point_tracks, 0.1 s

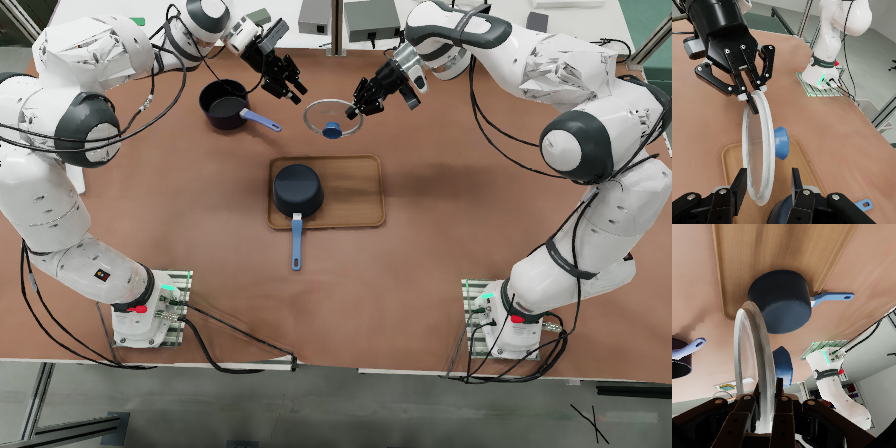R 42 -305 1052, -72 55 42, 25 78 -58, 14. L -98 -347 1027, 69 60 40, -33 76 -57, 45. Camera 1153, 1 -38 -93
0: (385.0, 82.6, 1.002)
1: (349.4, 109.5, 1.062)
2: (352.8, 117.0, 1.042)
10: (265.4, 60.9, 0.979)
11: (295.0, 102.2, 1.009)
12: (304.1, 88.5, 1.046)

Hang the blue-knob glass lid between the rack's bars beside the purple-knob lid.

0: (384.2, 80.9, 1.002)
1: (349.3, 109.4, 1.058)
2: (351.3, 113.8, 1.046)
10: (266.0, 60.4, 0.983)
11: (295.3, 101.7, 1.013)
12: (304.3, 88.3, 1.050)
